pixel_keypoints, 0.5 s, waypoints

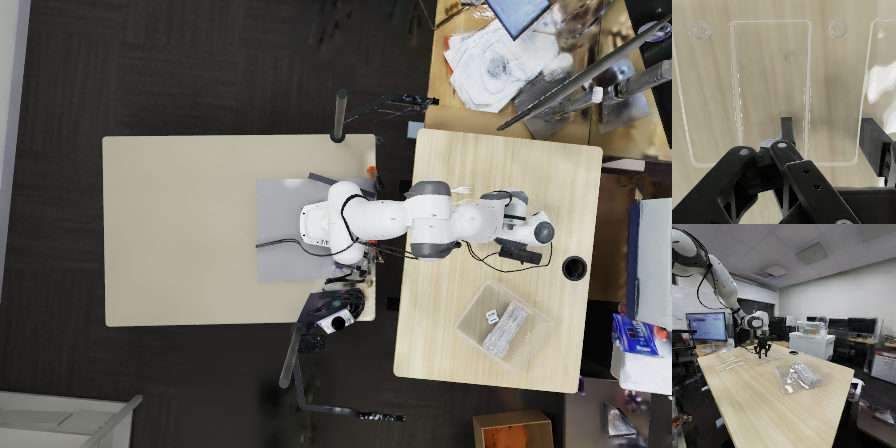R 622 25 2023, -2 0 100, -97 -22 -2, 49. Camera 2023, 2 0 -100

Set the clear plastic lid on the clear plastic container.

R680511502676513502662507502
